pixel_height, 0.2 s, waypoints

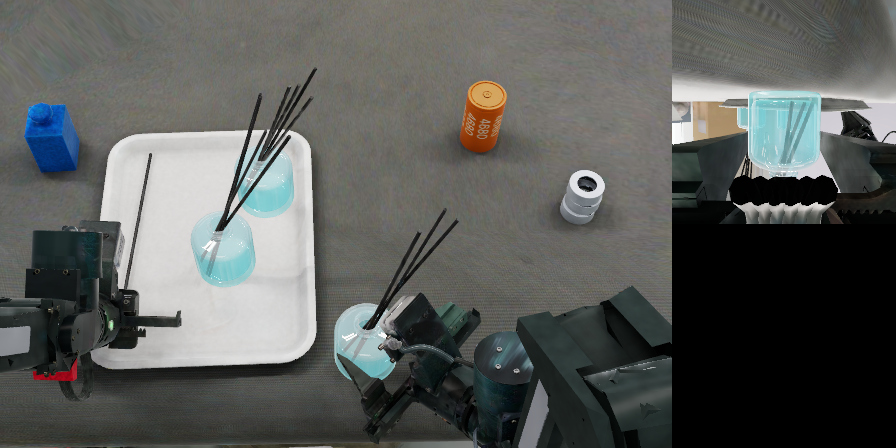R 33 835 407, -72 27 64, -66 1 -75, 68. L -241 862 449, 3 85 52, -100 1 4, 2. Camera 879, 0 83 55, 100 0 0

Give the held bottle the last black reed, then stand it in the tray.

R368342041498500499487 L116319017497499501498
